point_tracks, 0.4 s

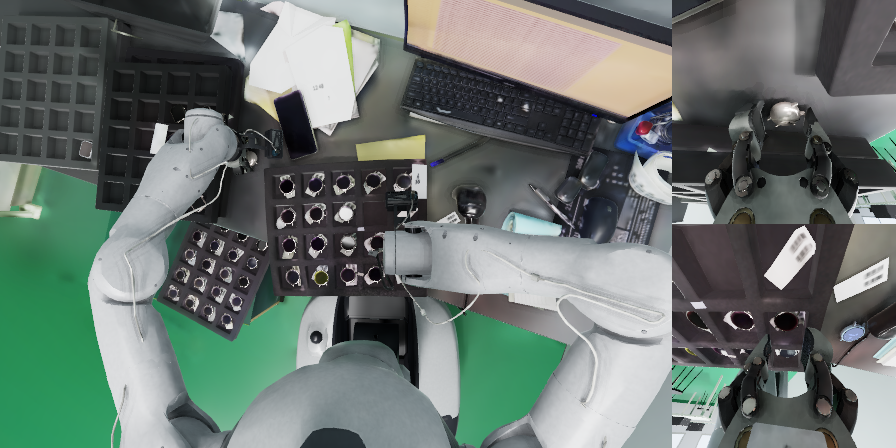R 168 50 923, 13 -1 99, 99 -3 -13, 43. L -229 -173 1034, 16 0 99, 1 100 0, 50. Camera 991, -15 1 -99
0: (410.0, 248.9, 0.804)
1: (393.8, 245.5, 0.927)
2: (420.8, 245.0, 0.918)
10: (230.0, 149.9, 0.915)
11: (249.3, 171.5, 1.034)
12: (249.1, 145.1, 1.034)

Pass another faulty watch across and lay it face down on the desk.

0: (408.3, 248.9, 0.807)
1: (393.5, 245.6, 0.930)
2: (419.9, 244.8, 0.921)
10: (229.5, 148.9, 0.914)
11: (249.1, 172.6, 1.032)
12: (248.8, 142.3, 1.032)
